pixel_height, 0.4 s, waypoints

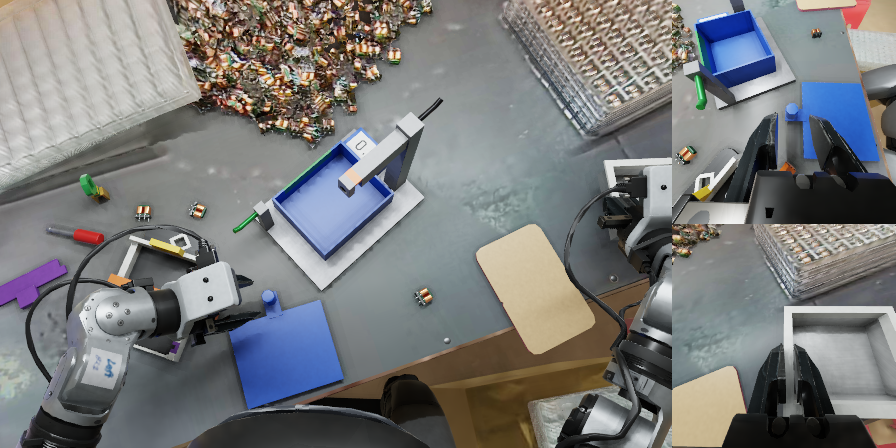R 355 658 227, -4 66 75, 100 0 5, 9. L -106 661 102, 71 67 24, 30 2 -95, 33. Camera 718, 0 96 28, 100 0 0

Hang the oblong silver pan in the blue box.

R615199065502498499491 L248298057500500500501
